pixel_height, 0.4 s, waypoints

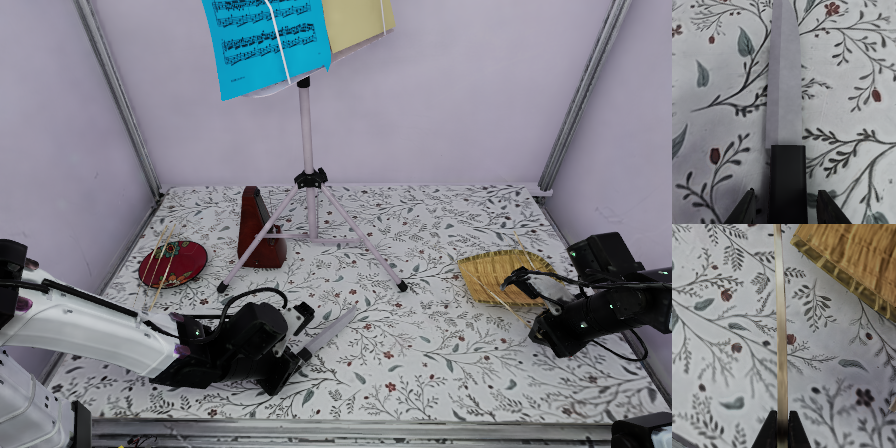R 343 580 375, -22 91 34, 86 2 51, 4. L -91 636 367, 44 77 46, 72 0 -70, 37. Camera 663, -1 65 76, 100 2 0

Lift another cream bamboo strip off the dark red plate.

R541330081499514499496 L270343067495485502501
